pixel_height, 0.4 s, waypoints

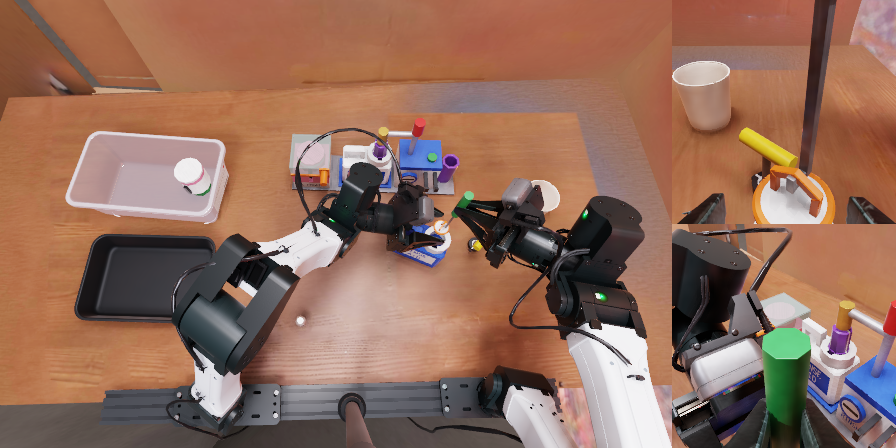R 199 545 230, -75 26 61, 64 1 77, 13. L 182 657 240, 97 23 -8, -8 -2 -100, 51. Camera 801, -1 94 35, 100 1 0

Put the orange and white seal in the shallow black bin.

R465209257500500500487 L441225162503500498501
